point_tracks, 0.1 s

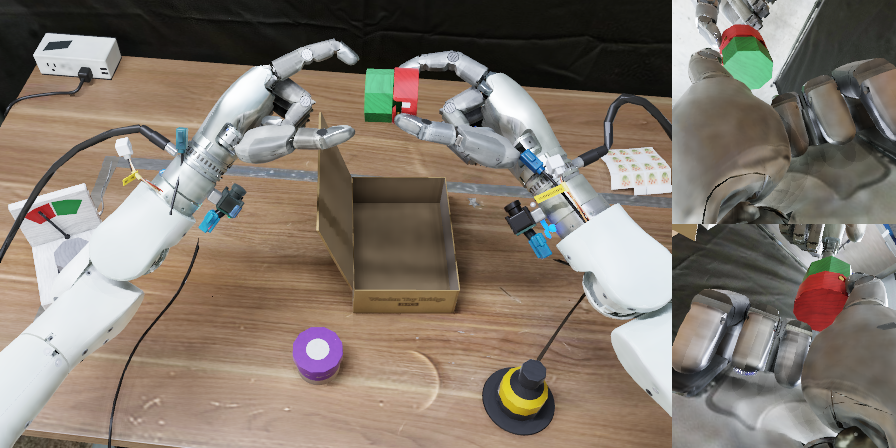R 74 -125 700, -100 -6 8, -9 84 -53, 52, tips -47 -135 234, -45 -200 235, -13 -144 130, 6 -146 130, 25 -150 123. L 12 -128 709, 100 5 -8, 7 -95 29, 72, tips -45 123 237, -45 206 237, -12 143 138, 9 144 134, 28 149 125. Camera 849, 0 -60 -80
0: (526.1, 108.1, 0.691)
1: (408.8, 77.0, 0.719)
2: (406.3, 129.8, 0.681)
3: (-0.047, -0.135, 0.234)
4: (-0.045, -0.200, 0.235)
5: (-0.013, -0.144, 0.130)
6: (0.006, -0.146, 0.130)
7: (0.025, -0.150, 0.123)
10: (234.1, 97.8, 0.718)
11: (350.1, 62.7, 0.722)
12: (344.5, 142.1, 0.695)
13: (-0.045, 0.123, 0.237)
14: (-0.045, 0.206, 0.237)
15: (-0.012, 0.143, 0.138)
16: (0.009, 0.144, 0.134)
17: (0.028, 0.149, 0.125)

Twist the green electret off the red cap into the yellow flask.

0: (526.4, 108.0, 0.691)
1: (408.4, 91.8, 0.708)
2: (407.4, 113.7, 0.692)
4: (-0.045, -0.199, 0.235)
10: (244.7, 97.9, 0.719)
11: (360.7, 61.7, 0.723)
12: (355.1, 143.0, 0.695)
